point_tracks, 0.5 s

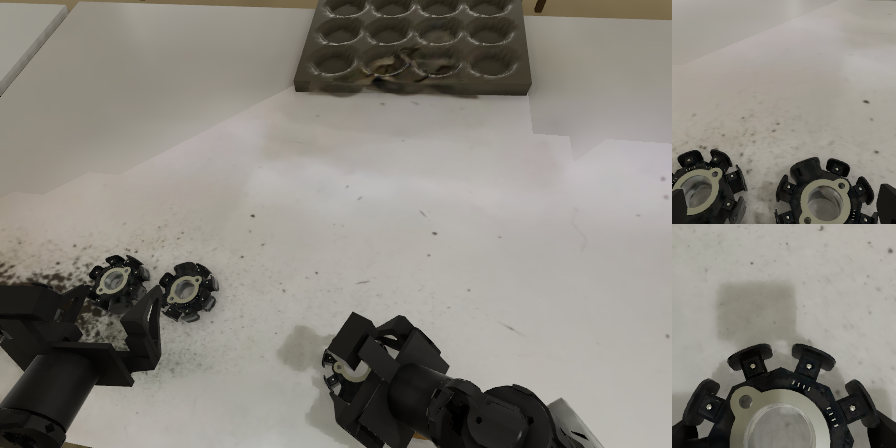R 26 172 449, -53 4 85, 57 -72 39, 82. L -252 82 429, 5 -61 79, 100 3 -5, 89. Camera 517, -7 -49 -87
0: (432.4, 403.7, 0.347)
1: (333.6, 405.2, 0.429)
2: (380.2, 331.5, 0.469)
10: (48.0, 397.8, 0.335)
11: (163.4, 297.3, 0.427)
12: (71.1, 294.1, 0.432)

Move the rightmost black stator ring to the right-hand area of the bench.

0: (498.9, 377.1, 0.347)
1: (397.4, 360.6, 0.440)
2: (425.3, 320.3, 0.461)
10: (54.9, 395.6, 0.339)
11: (173.8, 306.1, 0.436)
12: (85.1, 298.7, 0.444)
